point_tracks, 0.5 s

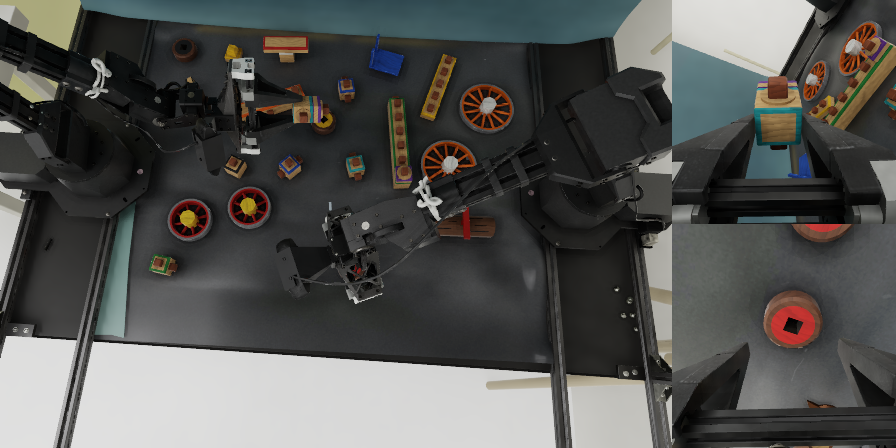R 27 70 758, -1 28 96, -34 -91 26, 65. L -67 -188 689, 99 -4 13, -7 66 75, 30. Camera 811, 1 -27 -96
0: (354.9, 248.0, 0.643)
1: (359.3, 285.2, 0.747)
2: (343.0, 241.3, 0.769)
10: (219.4, 108.9, 0.673)
11: (294.9, 121.7, 0.707)
12: (294.9, 95.0, 0.670)

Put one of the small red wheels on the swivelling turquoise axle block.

0: (356.3, 247.5, 0.645)
1: (361.0, 284.5, 0.750)
2: (344.5, 240.7, 0.772)
10: (219.4, 108.9, 0.673)
11: (294.9, 114.0, 0.696)
12: (294.9, 103.5, 0.681)
